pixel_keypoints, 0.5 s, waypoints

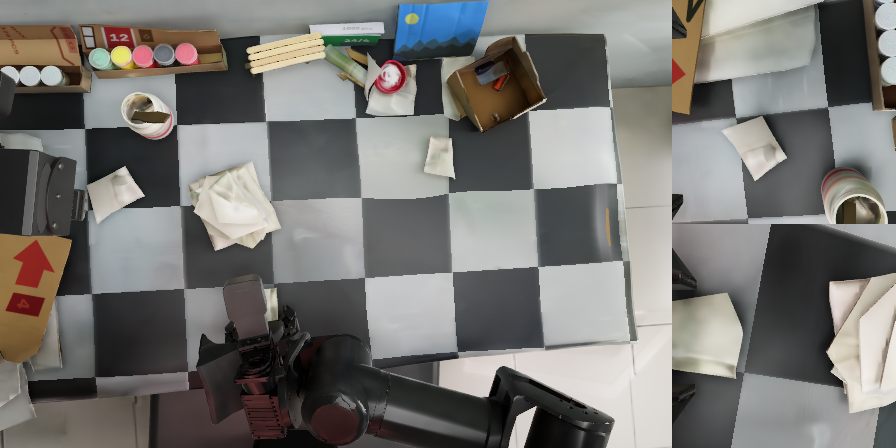R -116 149 854, -13 -27 95, 97 -22 7, 69. L -385 -28 713, -7 2 100, 99 9 7, 105. Camera 872, 7 -2 -100

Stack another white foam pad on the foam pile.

R427699496406650498448635496 L160460501260475501160462500
